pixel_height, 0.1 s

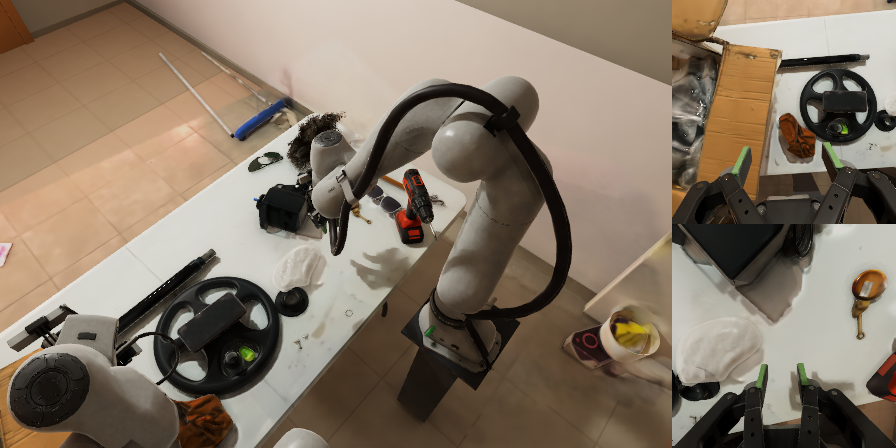R -15 1021 765, 0 100 -1, 83 0 55, 41. L -398 729 222, -36 89 29, 66 2 75, 90. Camera 1125, 0 80 60, 100 0 0

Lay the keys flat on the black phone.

R337218104500503500501
